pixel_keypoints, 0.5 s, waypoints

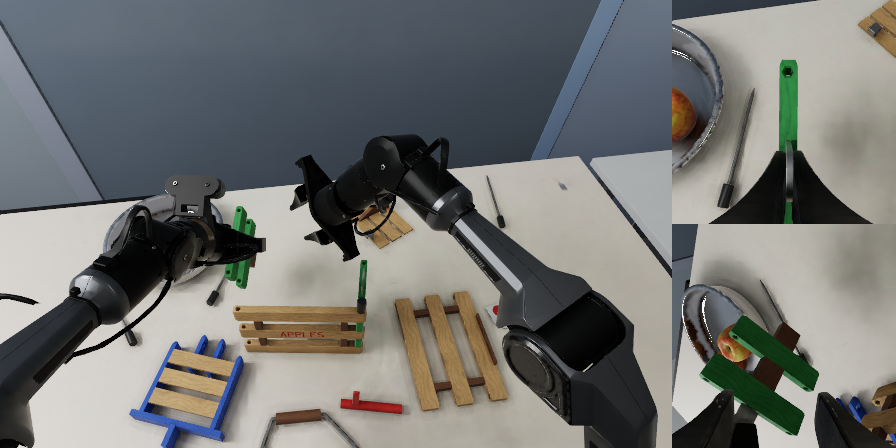R -50 -5 702, -54 25 80, 44 90 1, 43. L -175 23 707, 13 -5 99, 99 4 -12, 3. Camera 746, 0 -65 -76

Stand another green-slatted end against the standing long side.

R511461500460466500479523500 L367551497400564497388564495
